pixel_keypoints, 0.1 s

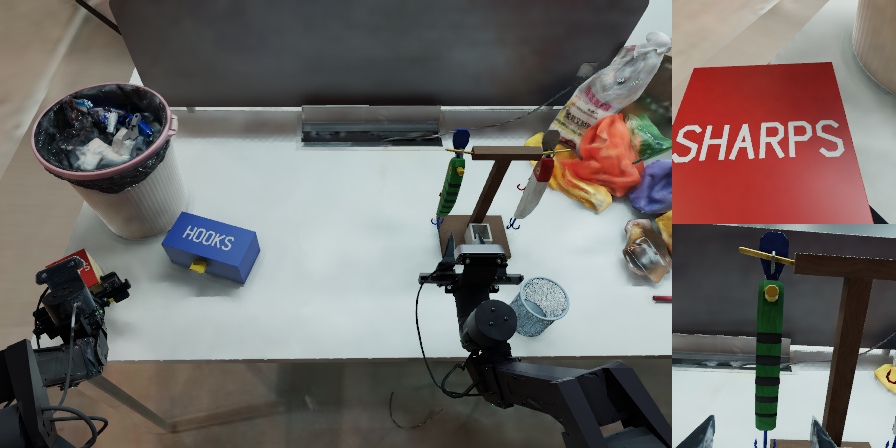R 229 28 811, 2 -86 50, 100 1 -1, 44. L -499 131 893, -51 -31 80, 82 -46 34, 76. Camera 867, 1 -57 -82

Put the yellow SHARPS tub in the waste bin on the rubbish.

R636619500608523500647524500 L236626437255562439211593445
